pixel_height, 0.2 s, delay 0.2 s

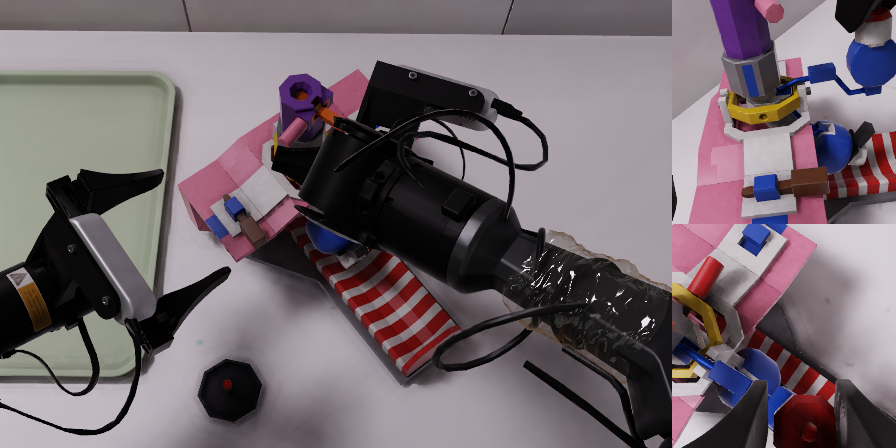R 31 666 353, 11 89 45, 95 3 -30, 27. L -139 666 314, 75 31 58, 57 15 -81, 98. Camera 864, -1 90 43, 100 1 0

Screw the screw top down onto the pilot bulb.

R384185198500501500493 L182229197500500500501
